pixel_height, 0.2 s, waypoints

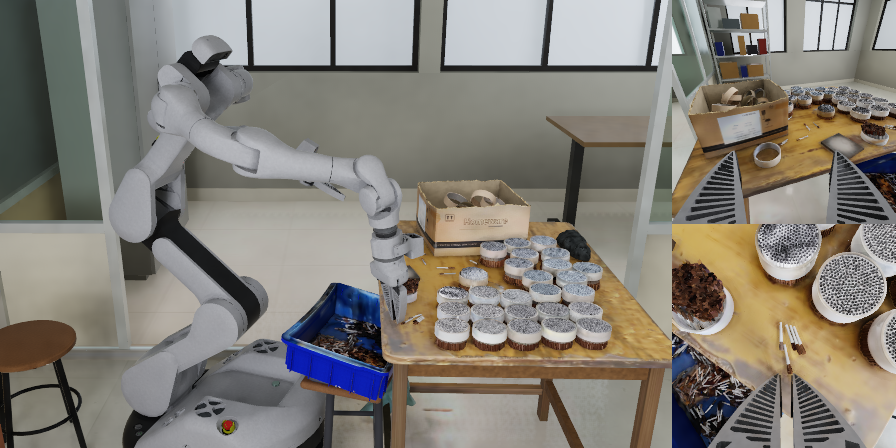R 156 818 1559, 15 98 10, 53 0 -85, 13. L 40 660 2115, 88 38 -30, -33 1 -95, 119. Camera 843, 0 34 94, 100 0 0

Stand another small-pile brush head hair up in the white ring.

R402315027501486498502
